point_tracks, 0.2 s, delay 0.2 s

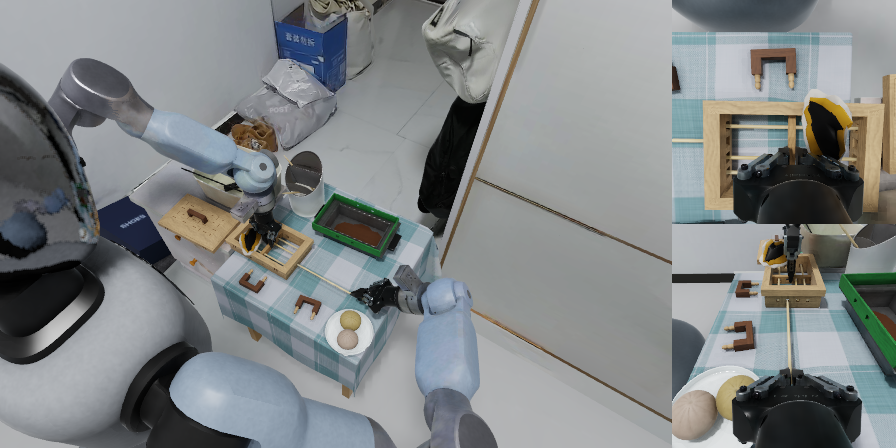R 45 186 1100, -64 8 76, 53 -67 52, 4. L -191 62 1202, 0 62 78, -85 -41 33, 10. Camera 1001, 0 -62 -78
0: (386.3, 296.0, 1.008)
1: (350.7, 297.2, 1.093)
2: (355.2, 290.5, 1.106)
10: (264.6, 219.4, 1.108)
11: (266.1, 243.2, 1.207)
12: (274.2, 247.6, 1.197)

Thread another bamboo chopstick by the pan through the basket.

0: (383.8, 294.8, 1.010)
1: (348.9, 295.5, 1.096)
2: (352.7, 289.8, 1.106)
10: (264.5, 219.4, 1.108)
11: (267.4, 243.9, 1.205)
12: (272.8, 246.9, 1.198)
